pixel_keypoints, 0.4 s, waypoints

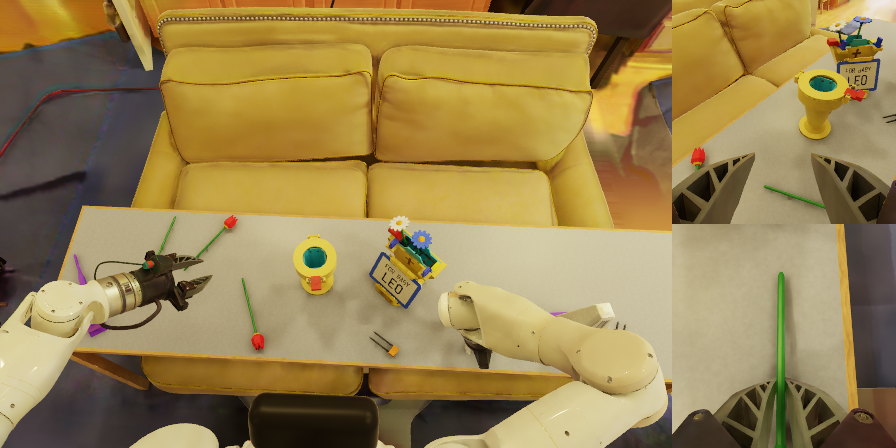R 367 302 1214, 37 45 81, -5 88 -46, 5. L -289 104 1057, 66 -17 73, 60 71 -37, 43. Camera 1450, -1 -46 -89

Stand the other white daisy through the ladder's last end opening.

R662618424648638436647649438 L316593500376589499360553501
